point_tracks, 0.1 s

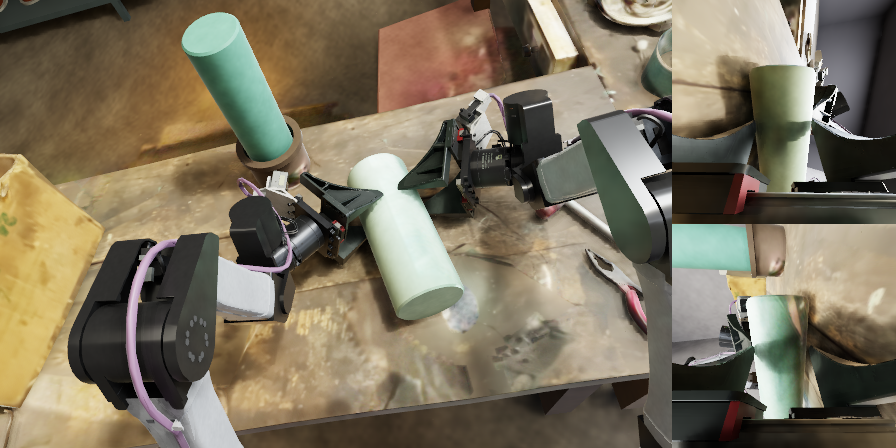R 127 -47 759, -86 3 51, 48 39 79, 87. L 50 -18 756, 69 -55 47, 8 -59 -81, 87. Camera 701, -22 -49 -84
0: (495.2, 188.9, 0.698)
1: (404.0, 178.6, 0.717)
2: (427.9, 208.4, 0.801)
10: (313.2, 257.4, 0.700)
11: (372.5, 190.5, 0.713)
12: (363.4, 232.1, 0.800)

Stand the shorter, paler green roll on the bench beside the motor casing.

0: (478.1, 190.0, 0.680)
1: (384.5, 186.4, 0.685)
2: (407.1, 213.2, 0.775)
10: (320.5, 251.9, 0.687)
11: (385.1, 185.8, 0.688)
12: (375.7, 225.3, 0.779)
